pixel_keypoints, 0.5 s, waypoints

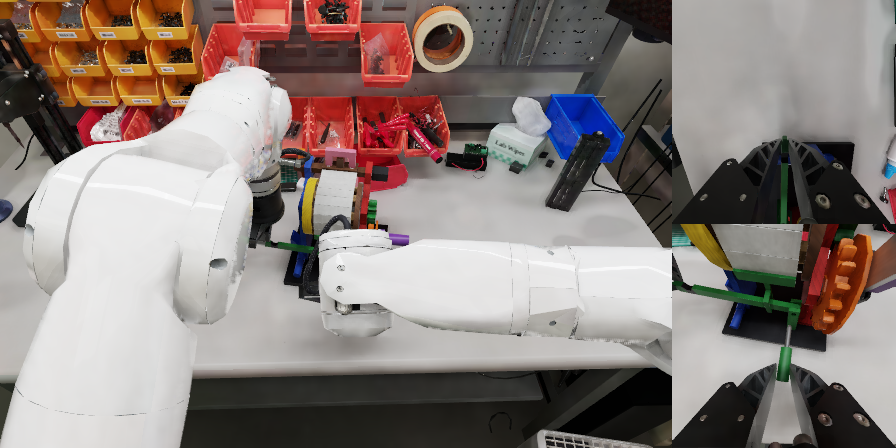R 15 126 698, -2 20 98, 100 -3 3, 15. L -130 32 761, -6 61 79, 14 -78 61, 8. Camera 672, 0 -67 -74

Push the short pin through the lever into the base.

R511596510504602508515602507 L428463500434518497431530503
